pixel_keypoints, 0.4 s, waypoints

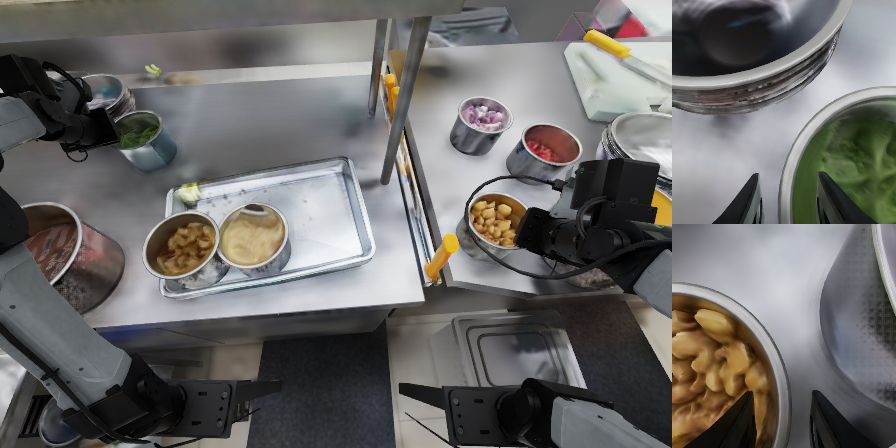R 362 18 513, 25 -4 97, 91 36 -22, 32. L -524 -206 642, -23 -21 95, 93 -32 16, 32. Camera 551, -1 -47 -88

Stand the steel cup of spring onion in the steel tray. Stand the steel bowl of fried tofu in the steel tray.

R727520524680502516706515520 L246364523289366517270373520
